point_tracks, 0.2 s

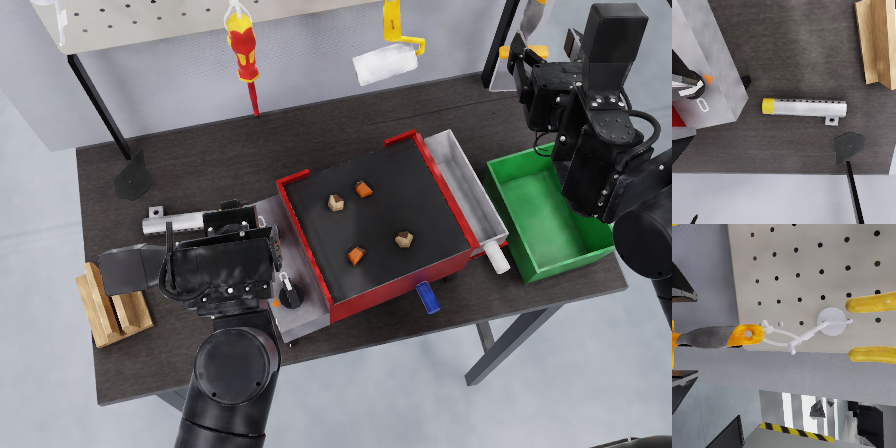R 238 -204 783, -3 -74 68, 100 -3 1, 55. L -113 9 834, -6 -15 99, -16 -98 -15, 31. Camera 953, 0 -39 -92
0: (574.0, 110.4, 0.702)
1: (512.7, 45.5, 0.783)
2: (578.7, 43.5, 0.784)
10: (233.7, 249.5, 0.716)
11: (239.1, 211.0, 0.830)
12: (246.4, 251.7, 0.838)

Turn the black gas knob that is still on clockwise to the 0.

0: (574.0, 110.4, 0.702)
1: (513.0, 45.6, 0.783)
2: (578.4, 43.5, 0.784)
10: (233.4, 244.9, 0.716)
11: (240.8, 210.7, 0.833)
12: (251.3, 250.4, 0.838)
